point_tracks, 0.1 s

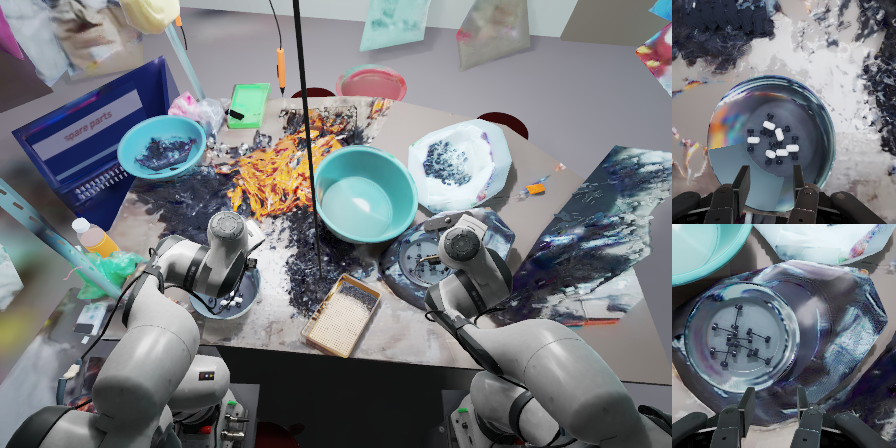R 329 93 1127, 23 15 96, 95 -24 -19, 40. L -298 126 1146, -21 35 91, 97 18 15, 40. Camera 1264, -1 -55 -83
0: (455.5, 254.0, 1.012)
1: (442.5, 259.6, 1.133)
2: (464.0, 254.8, 1.122)
10: (230.4, 256.5, 1.037)
11: (242.4, 269.8, 1.151)
12: (221.1, 266.4, 1.142)

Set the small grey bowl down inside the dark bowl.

0: (439.7, 252.6, 1.042)
1: (430.9, 259.0, 1.163)
2: (451.7, 253.7, 1.149)
10: (244.6, 258.0, 1.064)
11: (252.8, 272.5, 1.177)
12: (232.1, 268.7, 1.165)
